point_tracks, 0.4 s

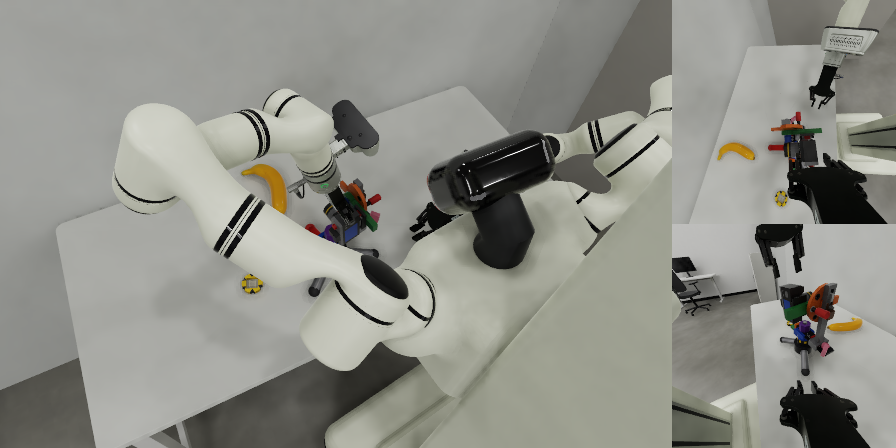R 184 18 1082, -71 51 49, -12 -77 62, 19. L 9 -30 921, 20 34 92, 56 73 -39, 45. Camera 1035, 0 -56 -83
0: (462.2, 203.8, 1.023)
1: (419.6, 238.9, 1.070)
2: (415.6, 225.2, 1.094)
10: (327.0, 182.2, 0.810)
11: (350.2, 220.7, 0.908)
12: (331.1, 196.3, 0.933)

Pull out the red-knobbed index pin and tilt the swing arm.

0: (447.0, 170.8, 0.995)
1: (410.9, 210.7, 1.059)
2: (407.8, 197.4, 1.082)
10: (310.0, 195.9, 0.803)
11: (344.2, 222.5, 0.903)
12: (324.5, 197.6, 0.925)
